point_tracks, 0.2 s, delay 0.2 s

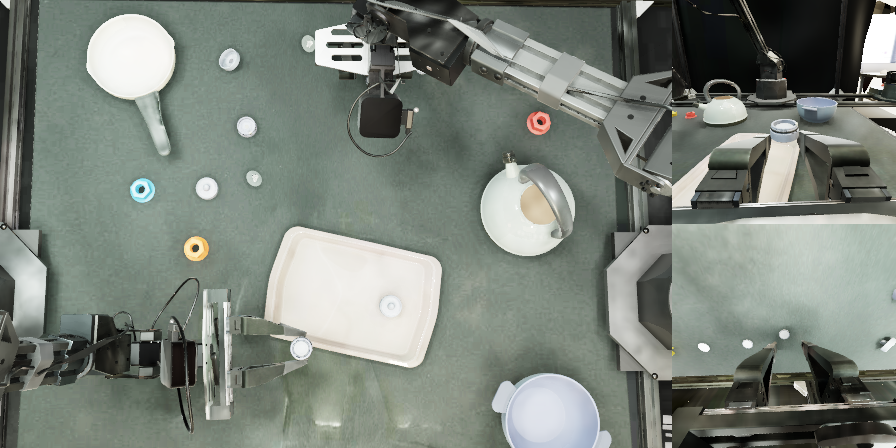R 48 -206 845, -4 10 99, -100 0 -4, 35. L -46 147 748, 100 -1 -5, 0 99 -11, 24. Camera 856, 3 -11 -99
0: (381.6, 36.0, 0.726)
1: (391.4, 71.7, 0.847)
2: (351.0, 71.2, 0.844)
10: (198.0, 347.5, 0.754)
11: (297.3, 366.4, 0.745)
12: (297.4, 328.5, 0.750)

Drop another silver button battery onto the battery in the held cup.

0: (384.6, 37.7, 0.739)
1: (396.7, 73.9, 0.859)
2: (355.8, 73.7, 0.858)
10: (198.0, 347.8, 0.754)
11: (297.4, 362.5, 0.746)
12: (297.4, 332.5, 0.750)
